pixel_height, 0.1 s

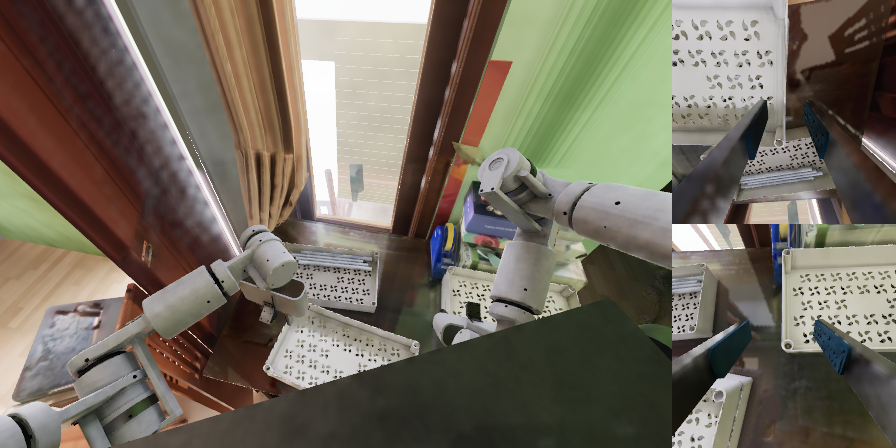R 289 716 297, 10 78 61, 98 3 -21, 64. L -157 727 305, -1 100 -4, -94 1 35, 36. Base. Head -16 52. Camera 879, -2 76 65, 100 3 0

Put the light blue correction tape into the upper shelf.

R471302167511494498501 L282317152500500500499 B500500500 E500500
